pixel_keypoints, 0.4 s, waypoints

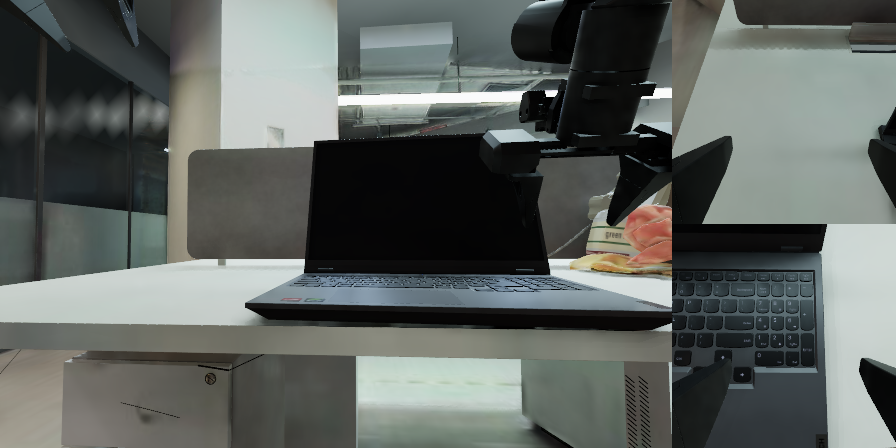R 248 -8 379, 8 88 47, 99 -2 -13, 80. L -292 -225 435, 8 66 75, 100 -2 -9, 86. Camera 77, -1 -100 4

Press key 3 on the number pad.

R839160203710406306841398297 L189092500
